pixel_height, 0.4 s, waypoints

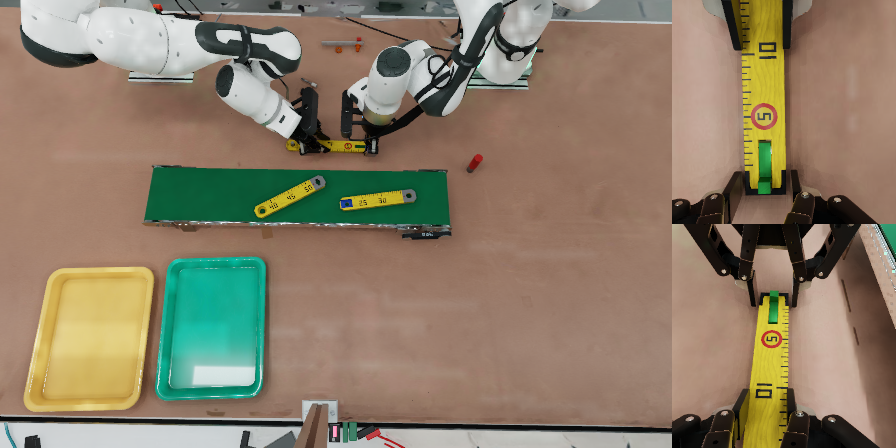R -20 1020 581, 64 77 -2, -2 0 -100, 34. L 104 1023 577, -7 100 1, 4 -1 100, 44. Camera 1036, 1 95 32, 100 -1 0

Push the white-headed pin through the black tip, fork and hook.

R325146008500500499466 L368146016500500500501
